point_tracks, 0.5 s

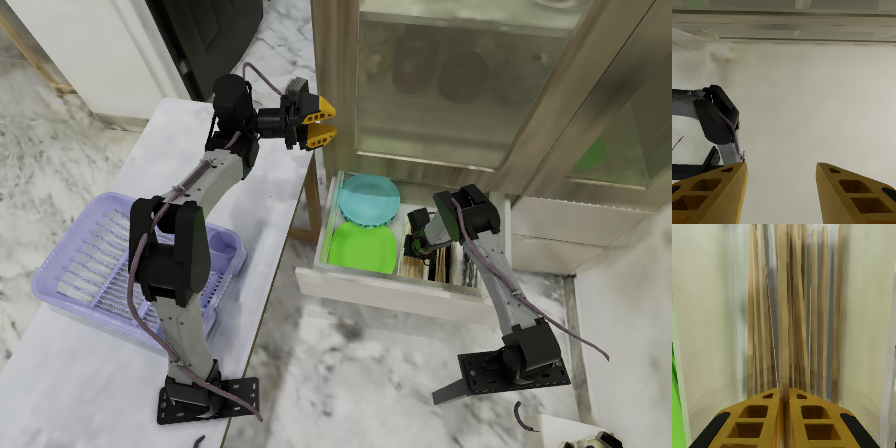R 262 88 1303, 0 19 98, 98 20 -4, 3. L -12 -195 752, 100 -2 -2, -3 -50 -87, 42. Camera 860, -2 -47 -88
0: (423.0, 245.7, 1.185)
1: (411.8, 250.0, 1.303)
2: (418.6, 251.4, 1.302)
10: (267.1, 123.5, 0.755)
11: (328.9, 109.7, 0.725)
12: (330.3, 133.3, 0.779)

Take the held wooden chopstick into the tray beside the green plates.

0: (420.8, 243.5, 1.187)
1: (412.4, 246.9, 1.306)
2: (418.4, 248.0, 1.305)
10: (267.0, 123.5, 0.755)
11: (328.8, 109.6, 0.725)
12: (330.3, 133.3, 0.779)
